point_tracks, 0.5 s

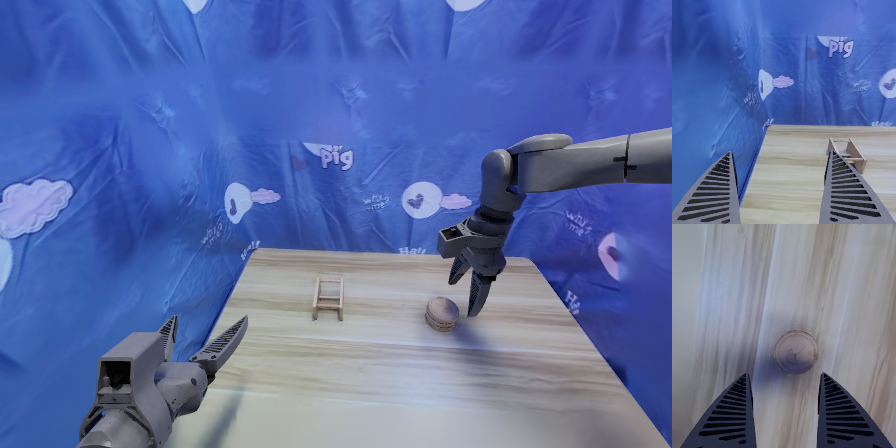R 312 177 670, 1 82 57, -10 -57 82, 90. L -232 180 496, 0 -26 96, 100 0 0, 119. Base. Camera 660, 0 -81 -58
0: (476.2, 259.6, 0.601)
1: (473.8, 314.4, 0.625)
2: (452.4, 279.5, 0.715)
10: (171.1, 374.9, 0.380)
11: (247.3, 322.5, 0.496)
12: (171.6, 322.5, 0.496)
base: (0.000, 0.000, 0.000)

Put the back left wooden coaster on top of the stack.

0: (492.0, 253.0, 0.579)
1: (488.3, 310.3, 0.603)
2: (464.3, 273.8, 0.694)
10: (171.1, 374.9, 0.380)
11: (247.4, 322.4, 0.496)
12: (171.6, 322.4, 0.496)
base: (0.000, 0.000, -0.001)
